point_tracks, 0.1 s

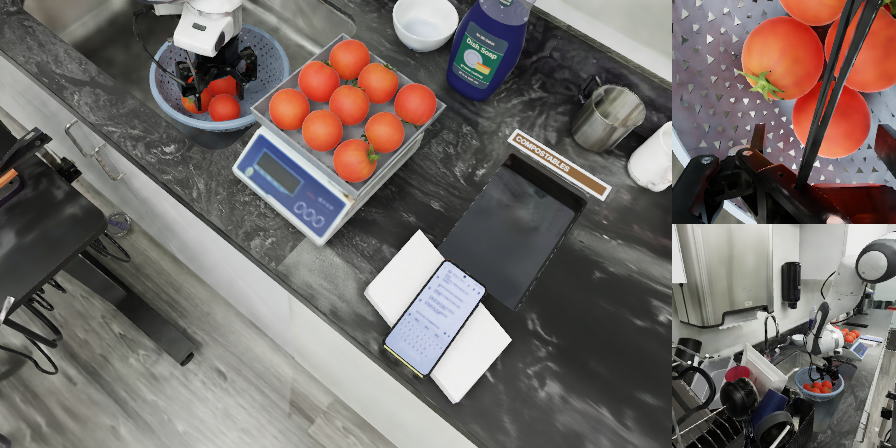R -224 -235 924, -17 53 83, 86 -34 39, 79. Camera 672, 6 -41 -91
0: (216.9, 49.3, 0.824)
1: (194.1, 107.8, 0.904)
2: (243.4, 95.5, 0.943)

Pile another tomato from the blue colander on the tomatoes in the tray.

0: (222.4, 57.4, 0.844)
1: (199.9, 113.7, 0.925)
2: (247.8, 101.2, 0.963)
